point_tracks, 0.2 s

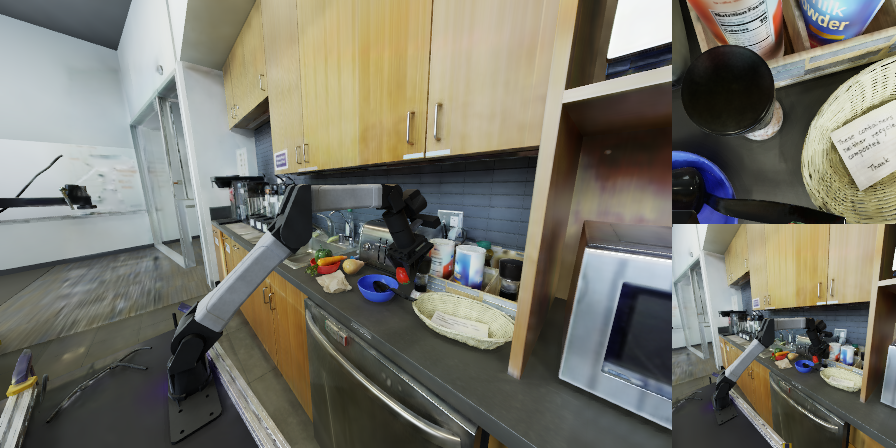R 202 150 618, 46 82 36, 41 16 -90, 41. Camera 397, -3 -98 -19
0: (390.2, 243.1, 0.575)
1: (398.2, 271.5, 0.645)
2: (412.9, 279.5, 0.591)

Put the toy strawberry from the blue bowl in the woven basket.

0: (405.8, 249.3, 0.543)
1: (414.9, 277.3, 0.611)
2: (429.3, 282.4, 0.573)
